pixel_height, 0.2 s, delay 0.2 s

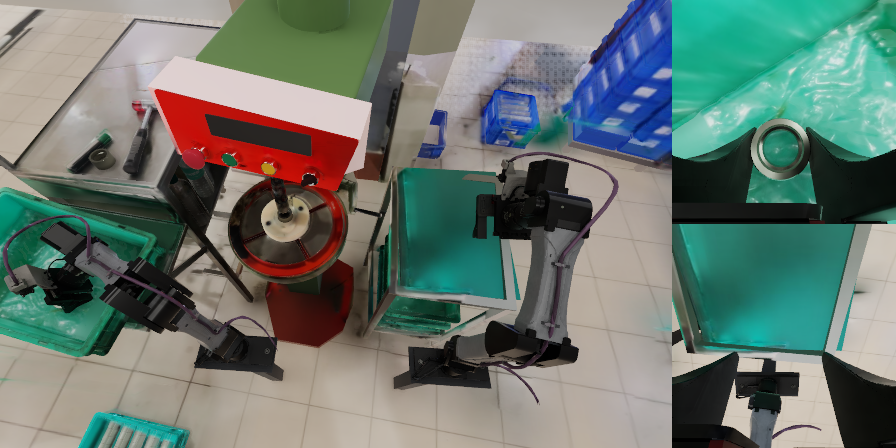R 396 669 372, 3 88 48, 100 -1 -4, 87. L -700 797 232, -70 43 -57, -67 -12 73, 49. Camera 976, 1 86 51, 100 -1 0

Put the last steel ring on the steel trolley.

R493233307 L038291259499533500457
